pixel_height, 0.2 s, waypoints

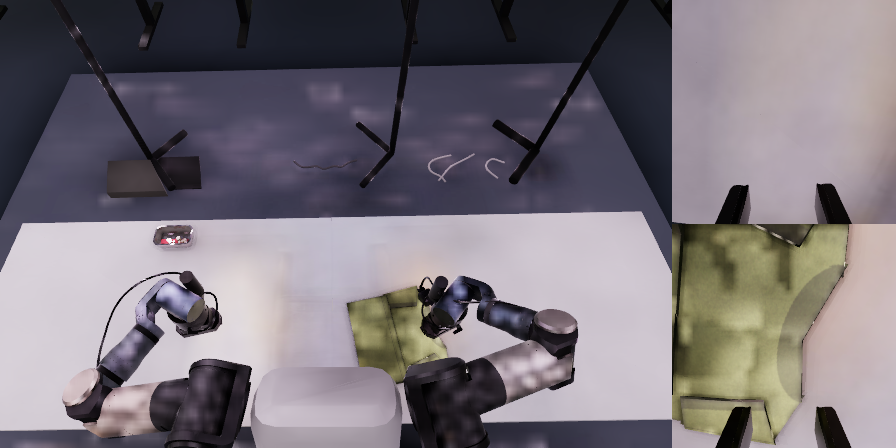R 297 1253 391, -1 100 -1, 89 1 46, 37. L -404 1196 373, 0 100 0, 98 0 22, 39. Camera 1336, -1 85 53, 100 1 0

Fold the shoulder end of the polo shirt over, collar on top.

R437329082500499499501 L205330138500500500499
